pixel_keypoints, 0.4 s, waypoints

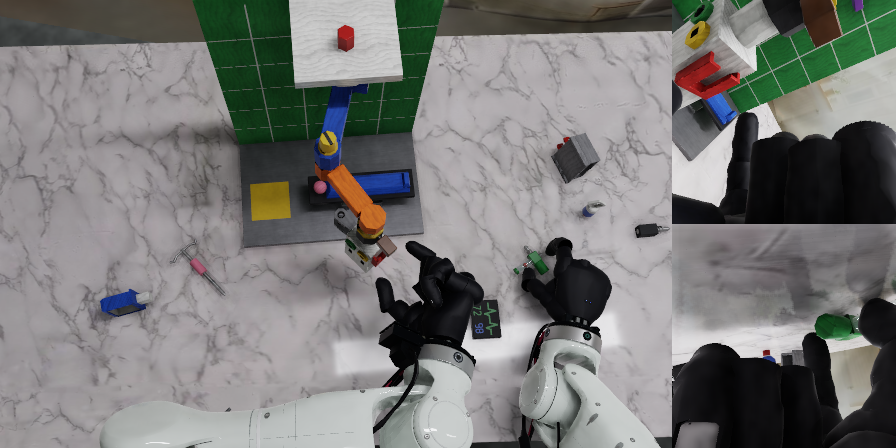R 331 64 1142, -49 -37 79, -73 67 -14, 32, tips -19 -134 199, -7 -171 192, -30 -137 94, -13 -136 82, 2 -128 80. L 83 53 957, -73 -48 48, 63 -75 21, 47, tips -44 137 190, -32 188 187, -29 139 86, -18 136 76, 1 130 70. Camera 1124, 0 -29 -96

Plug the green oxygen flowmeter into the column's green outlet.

R761609500708553498700565502t508490495i508517488 L639635498582533498550594497t500500500i500500500
